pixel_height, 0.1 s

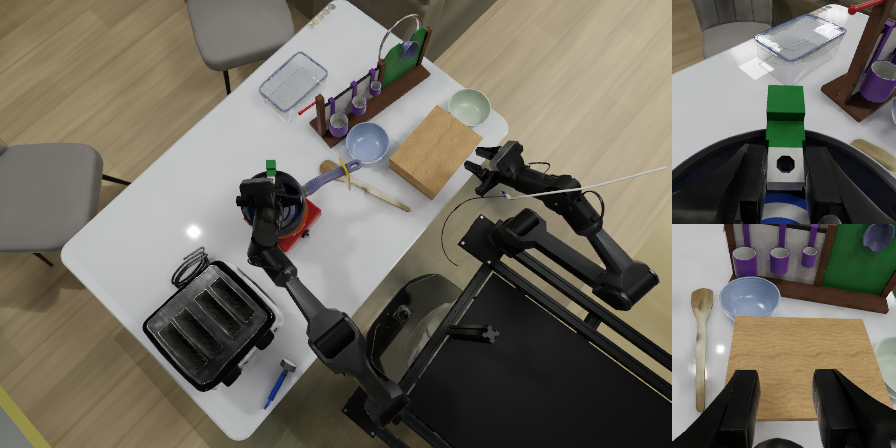R 346 910 399, -60 54 59, 66 -8 74, 29. L -165 964 360, -2 49 87, 100 -1 3, 20. Camera 1154, 0 97 25, 100 0 0

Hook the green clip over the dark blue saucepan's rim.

R475159244500500500501 L272182186499500500480
